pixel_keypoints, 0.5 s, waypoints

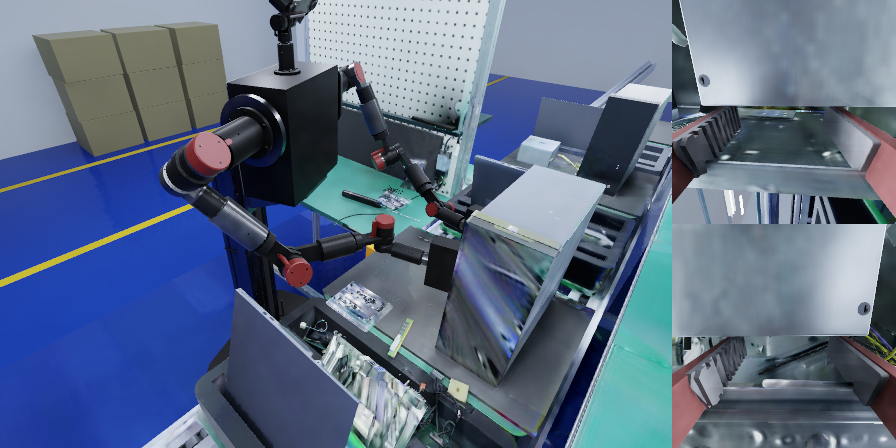R 386 137 902, 87 26 -42, 0 -85 -53, 65. L 500 70 1015, 60 41 -69, 2 85 52, 66. Base. Camera 857, 0 -83 -56

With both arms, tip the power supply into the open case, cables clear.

R609565501654604499660568504 L643515498676559496683525500 B500500500
